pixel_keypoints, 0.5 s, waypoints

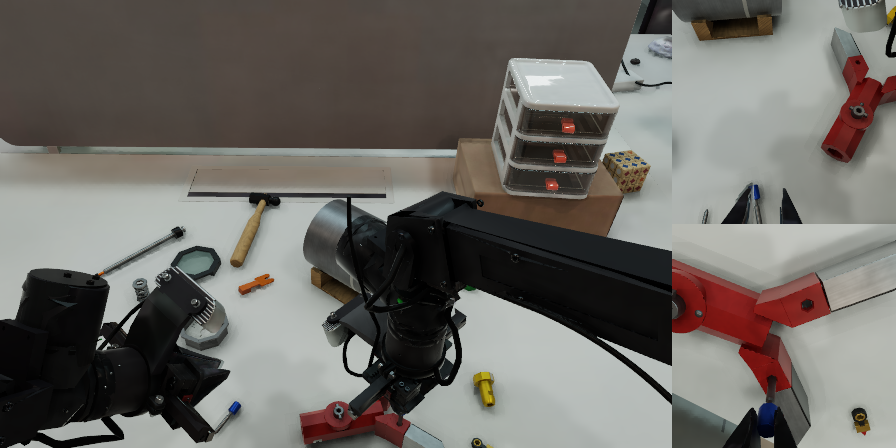R 74 197 601, -1 78 63, 75 -41 52, 9. L -126 152 566, 56 12 82, 71 45 -55, 15. Camera 606, 0 -77 -63

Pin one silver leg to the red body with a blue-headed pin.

R575676523560788524572773516 L275740500390736498369703502
